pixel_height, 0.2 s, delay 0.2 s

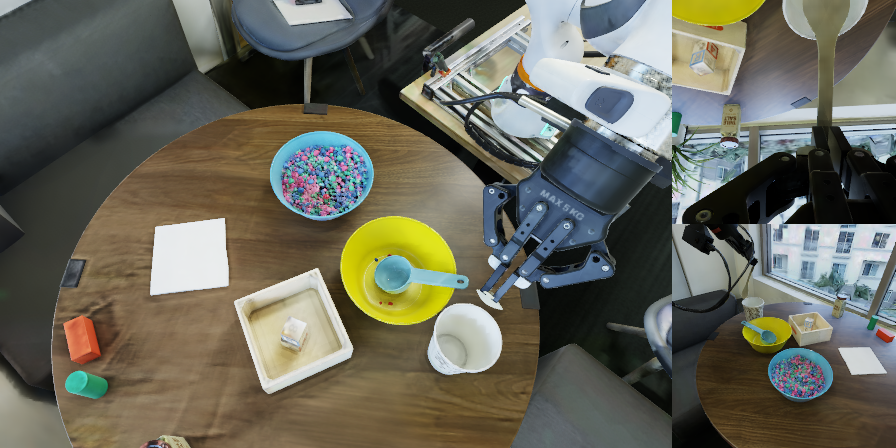R 165 408 146, -41 78 -48, 71 -6 -70, 9. Camera 677, 1 89 46, 100 -1 0

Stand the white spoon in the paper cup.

R497320265498490509491
